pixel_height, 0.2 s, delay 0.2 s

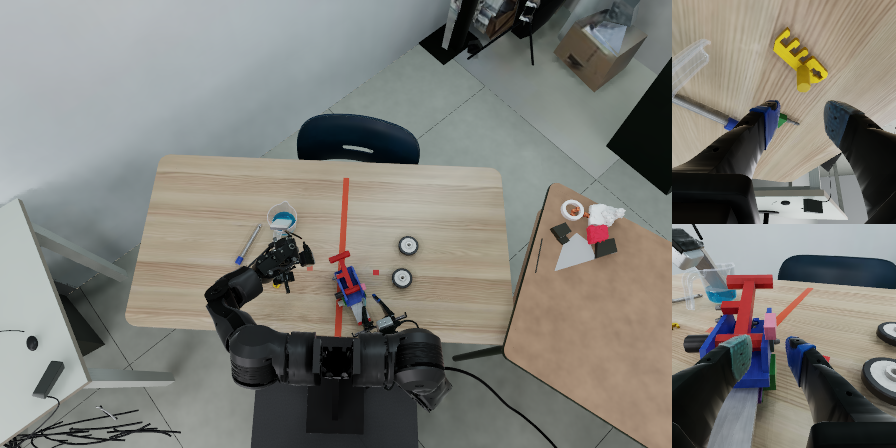R 88 1240 223, -35 -5 93, 93 4 35, 24. L -185 1254 307, -25 97 -6, 27 1 -96, 32. Camera 1324, -1 94 35, 100 1 0

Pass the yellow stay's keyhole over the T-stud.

R369300084500500500501 L278276055499501499501
